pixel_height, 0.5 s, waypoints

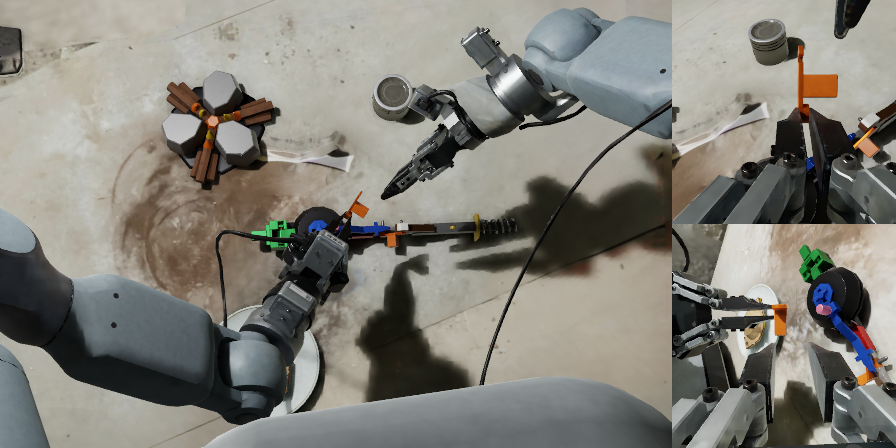R 73 1039 264, -69 57 -45, 25 77 58, 23. L 14 1065 231, 40 52 76, 85 11 -52, 6. Camera 1204, 0 98 20, 100 0 0

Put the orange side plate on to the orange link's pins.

R389191165500500500501 L353218133500500500494
